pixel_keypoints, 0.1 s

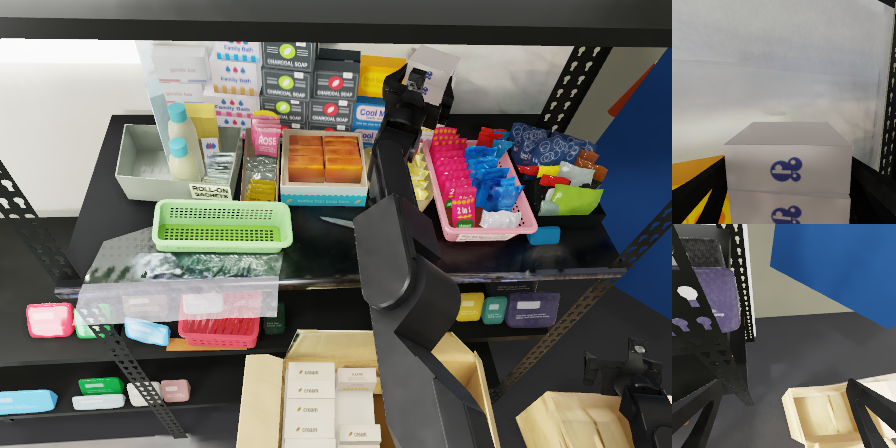R 610 298 1051, 12 -31 94, 99 4 -12, 99. L 175 -283 906, 40 -85 35, 92 35 -19, 84. Base. Camera 726, 6 -62 -78

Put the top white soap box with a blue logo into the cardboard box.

R798752501744698501801704501 L569352499606287504575272496 B500500500
